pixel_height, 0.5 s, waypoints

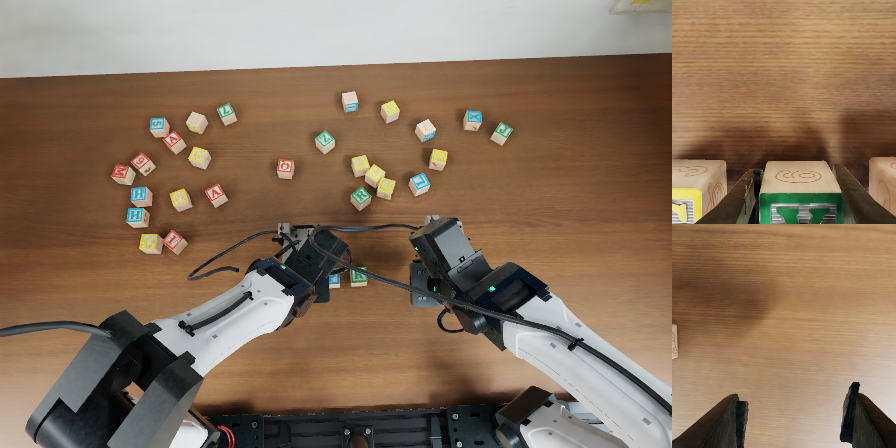R 154 701 176, -8 93 36, 100 6 6, 43. L -64 774 189, -3 95 32, 100 2 5, 29. Camera 793, -1 93 36, 100 1 0

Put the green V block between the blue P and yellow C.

R431276093501501500501 L303276038504500497515
